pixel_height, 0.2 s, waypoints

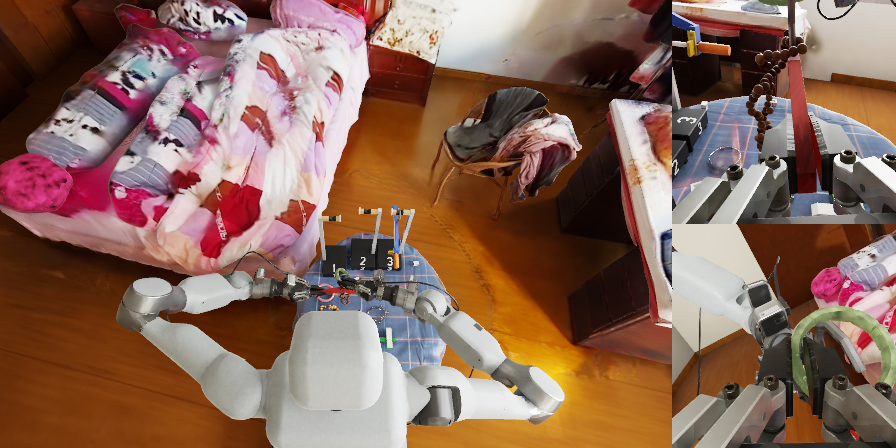R 0 1084 462, -96 5 29, 28 45 85, 11. L -61 1187 465, 98 21 -2, 1 -14 -99, 10. Camera 1442, -1 84 54, 100 1 0

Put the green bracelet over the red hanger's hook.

R337283356501496481489 L324292256500500500490
